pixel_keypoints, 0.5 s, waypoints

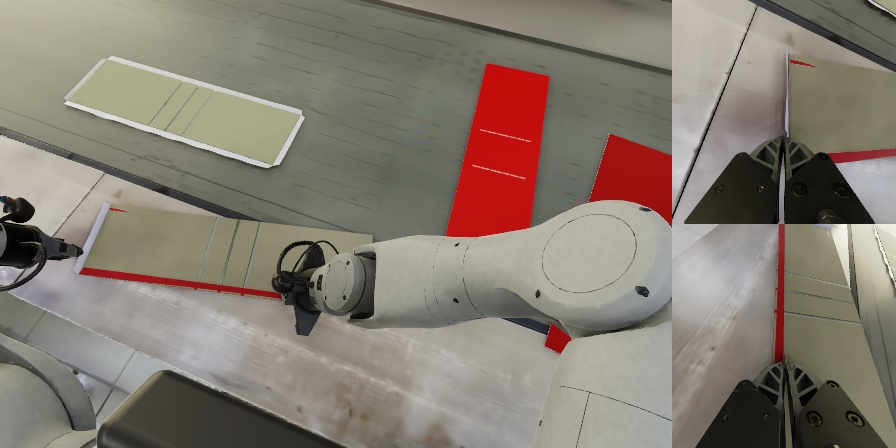R -99 125 801, -54 16 82, 12 -96 26, 0. L -505 53 836, 27 15 95, 96 -1 -27, 0. Camera 771, 0 -49 -87

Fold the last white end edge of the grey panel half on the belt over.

R479597500446608500448592500 L189528486248538493239537490
